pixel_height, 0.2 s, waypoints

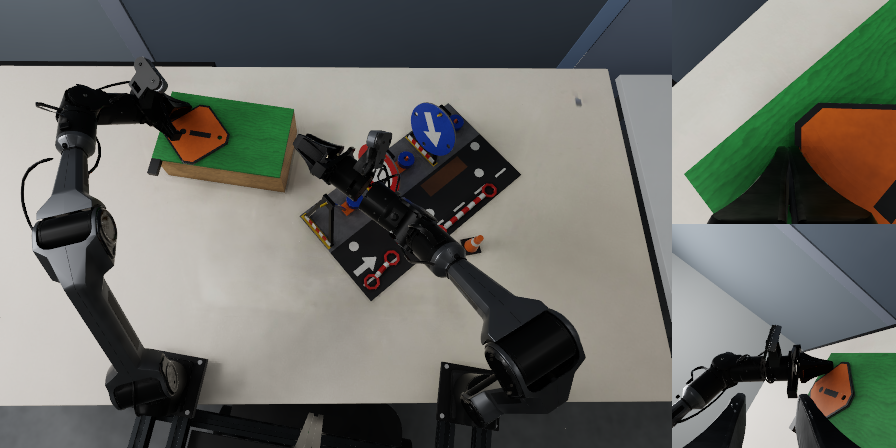R -43 680 362, -78 -4 63, 34 82 46, 28. L -315 851 529, 57 69 45, 61 1 -79, 0. Camera 970, 1 95 30, 100 -1 0

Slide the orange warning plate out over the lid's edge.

R281139287493498514501 L185113116499503501500
